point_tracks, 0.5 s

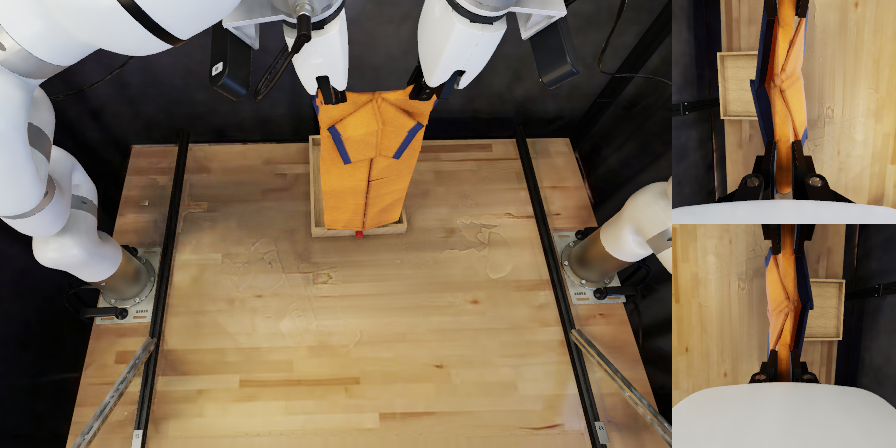R 117 -189 589, -18 33 93, -6 -95 32, 12. L -2 -184 591, 16 31 94, 4 95 -32, 12. Camera 964, 0 -43 -90
0: (460.7, 20.4, 0.478)
1: (422.5, 97.0, 0.584)
2: (419.8, 77.7, 0.594)
10: (317.2, 26.1, 0.479)
11: (334.9, 100.5, 0.586)
12: (334.0, 81.2, 0.596)

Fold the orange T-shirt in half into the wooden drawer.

0: (460.7, 12.0, 0.477)
1: (421.9, 86.1, 0.585)
2: (420.3, 73.9, 0.591)
10: (316.2, 16.7, 0.477)
11: (334.8, 88.9, 0.586)
12: (334.2, 76.7, 0.593)
